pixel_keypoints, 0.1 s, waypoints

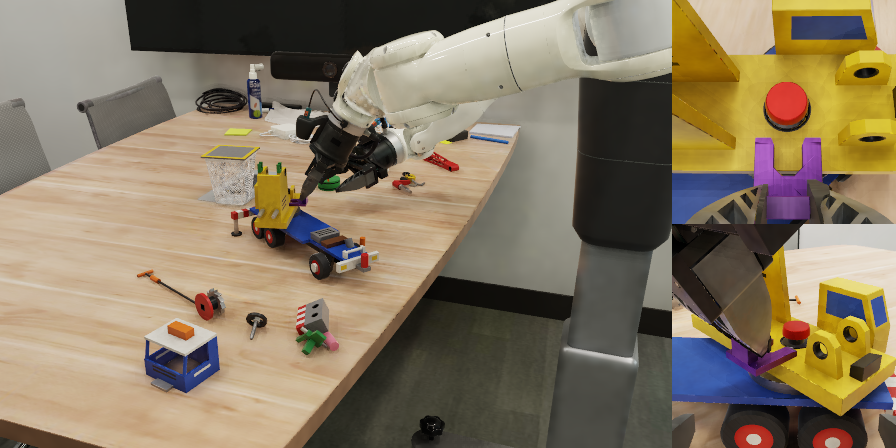R -11 -77 1353, -76 47 -46, -62 -30 72, 69. L -58 -57 1288, -49 78 39, 14 -37 92, 16. Camera 529, -1 -93 -38

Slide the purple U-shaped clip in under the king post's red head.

R537407500509453499480436501 L500380500471454494470459505
